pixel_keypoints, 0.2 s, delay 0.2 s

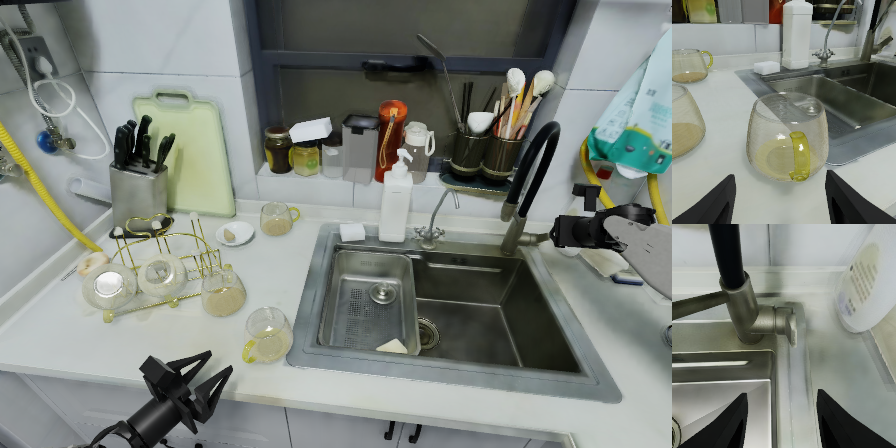R 536 25 783, 13 9 99, 99 7 -14, 43. L -215 252 595, 56 -44 70, 83 32 -46, 55. Base. Camera 637, 1 -81 -59

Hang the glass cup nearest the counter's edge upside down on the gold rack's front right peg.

R758510500709514501742517499 L321807521398740510370704515 B500500500
